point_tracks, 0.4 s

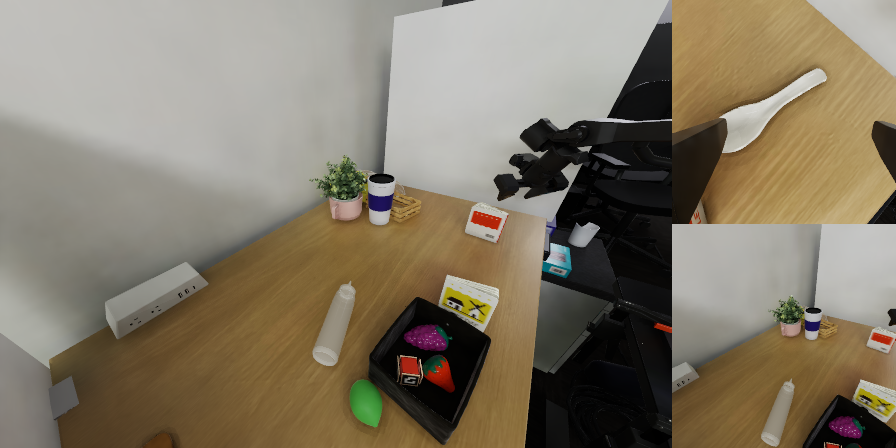R 561 -85 731, 1 49 87, 100 -8 3, 84. Camera 652, -4 -85 -53
0: (543.5, 170.9, 0.626)
1: (498.1, 198.3, 0.729)
2: (530.0, 195.9, 0.732)

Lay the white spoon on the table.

0: (536.6, 177.8, 0.648)
1: (493.5, 203.2, 0.752)
2: (524.4, 200.8, 0.755)
